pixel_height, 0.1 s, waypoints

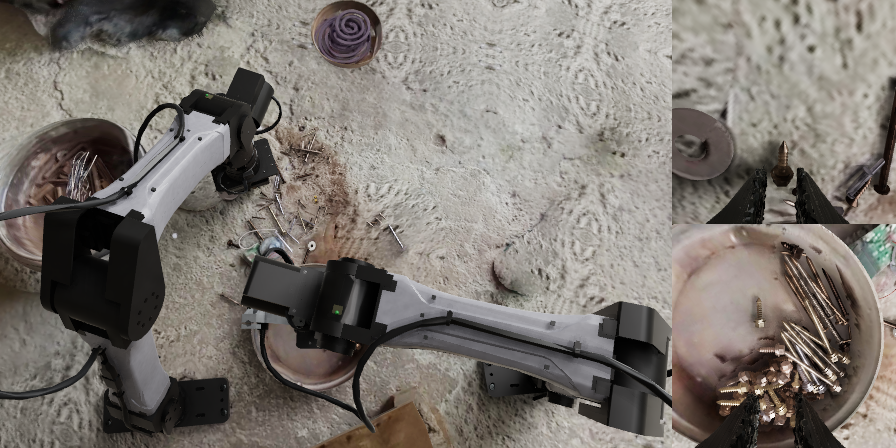R -32 675 35, -18 98 1, 2 -1 100, 20. L -150 772 264, 0 100 -1, 94 1 33, 17. Camera 794, 0 97 24, 100 0 0

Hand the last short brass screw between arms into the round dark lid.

R325308135499496502501 L252183022500500500499
